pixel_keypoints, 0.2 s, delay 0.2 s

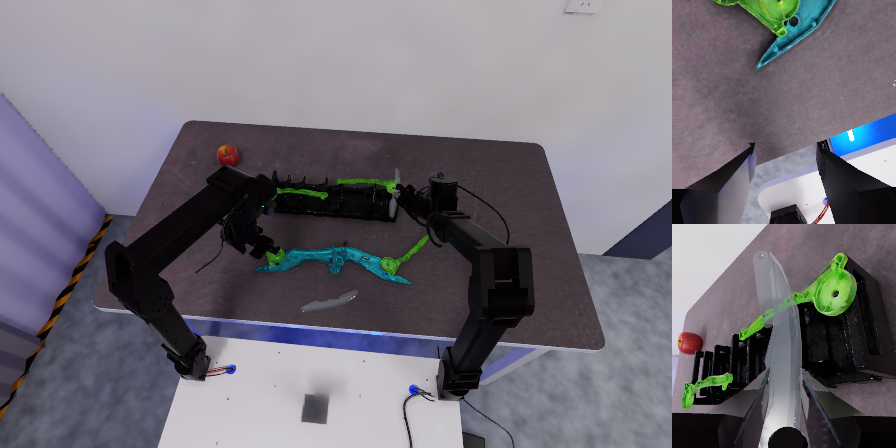R 177 -76 1010, -47 -31 83, 64 53 56, 20. L -215 76 883, -7 63 78, 87 43 -26, 42. Camera 941, 0 -57 -82

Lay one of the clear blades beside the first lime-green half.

R579488479546460468548470464 L409501500416559492415531510
